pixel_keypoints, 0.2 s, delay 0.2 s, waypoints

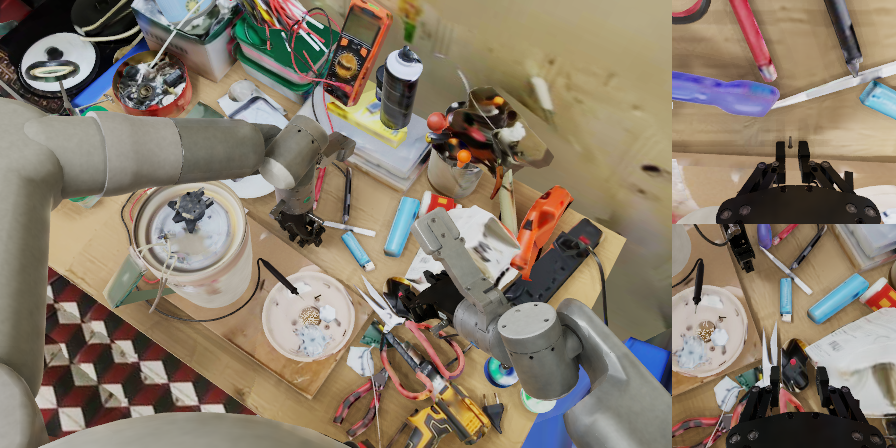R 118 87 836, -34 -17 93, 85 -48 22, 33. L -62 21 996, -2 44 90, 84 50 -22, 12. Camera 937, 0 -42 -91

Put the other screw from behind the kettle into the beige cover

R630631501569605502598579500 L460469502471528501454512502
